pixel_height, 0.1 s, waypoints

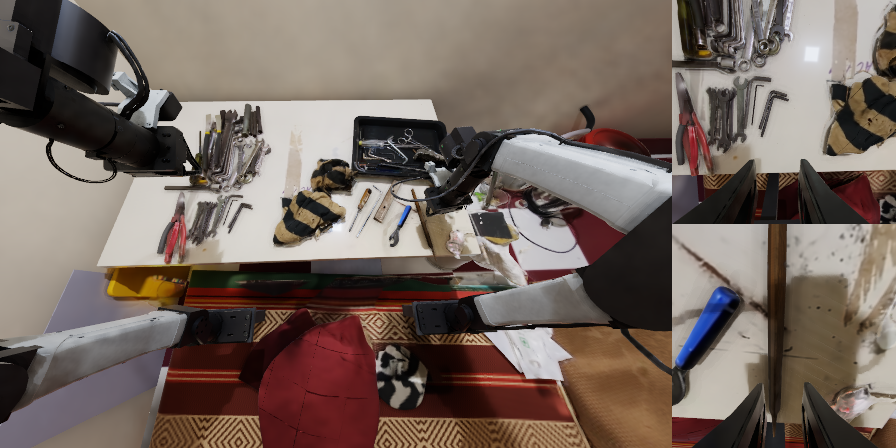R 294 498 239, 3 100 -4, 98 -2 19, 26. L -282 298 232, -1 94 33, 100 0 3, 30. Camera 562, 1 93 37, 100 -1 0

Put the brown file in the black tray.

R432210070504504503499 L187169264499500500501
